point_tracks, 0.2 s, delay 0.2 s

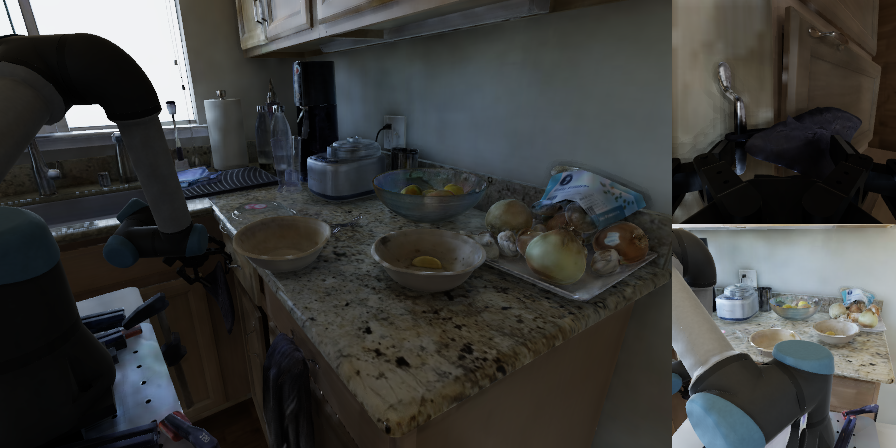R -341 140 1066, 66 61 44, -64 76 -10, 85. Camera 350, -4 -93 -36
0: (185.3, 248.1, 1.013)
1: (231.7, 257.9, 1.071)
2: (207.8, 285.7, 1.061)

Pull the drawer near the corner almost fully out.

0: (150.7, 251.6, 0.971)
1: (199.4, 265.9, 1.030)
2: (171.1, 293.0, 1.014)
